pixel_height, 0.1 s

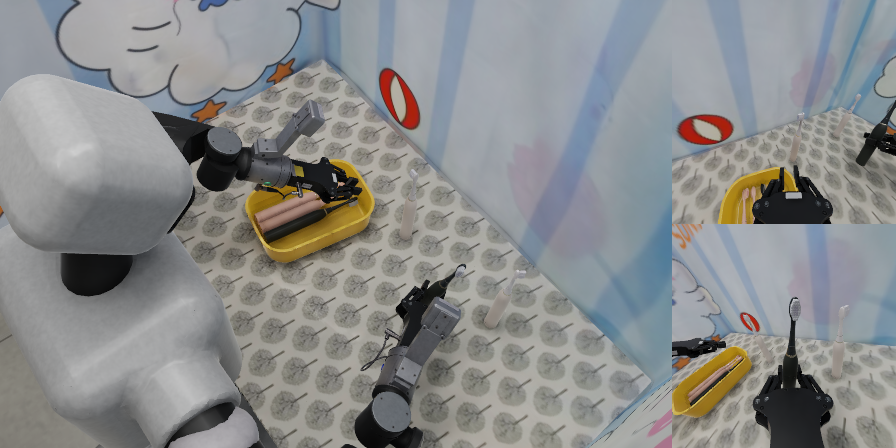R 164 976 465, 37 25 89, 86 27 -43, 24. L 32 965 677, 86 49 12, 18 -7 -98, 17. Camera 1118, 0 85 52, 100 0 0

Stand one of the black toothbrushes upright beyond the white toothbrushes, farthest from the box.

R448308138497508496477 L352185145499496508499
